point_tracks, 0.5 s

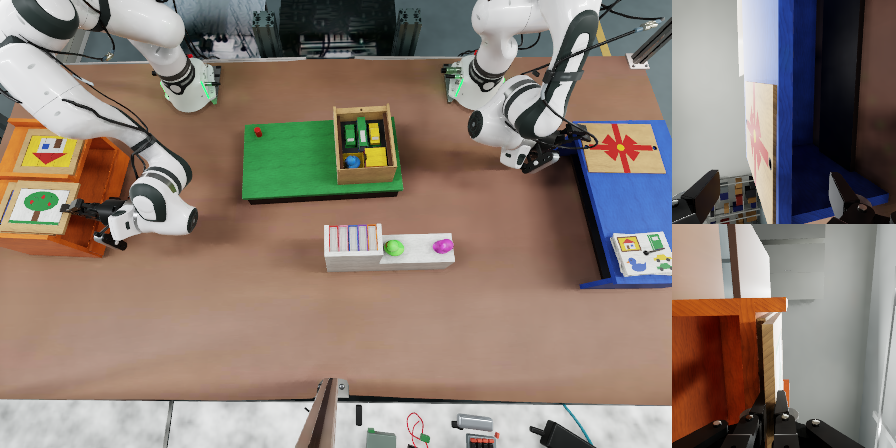R -728 -40 917, -100 -8 5, -2 -32 -95, 9. L 690 -224 980, 94 10 32, -33 30 89, 89. Camera 1049, -1 -32 -95
0: (110.4, 213.0, 0.911)
1: (71.9, 211.2, 0.931)
2: (63.7, 207.4, 0.903)
10: (542.8, 139.4, 0.942)
11: (556.6, 156.0, 1.029)
12: (592.7, 136.9, 0.932)

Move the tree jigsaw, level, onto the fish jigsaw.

0: (112.7, 213.1, 0.910)
1: (77.8, 213.1, 0.943)
2: (62.1, 205.7, 0.890)
10: (542.9, 139.4, 0.942)
11: (556.6, 156.1, 1.029)
12: (592.9, 136.9, 0.931)
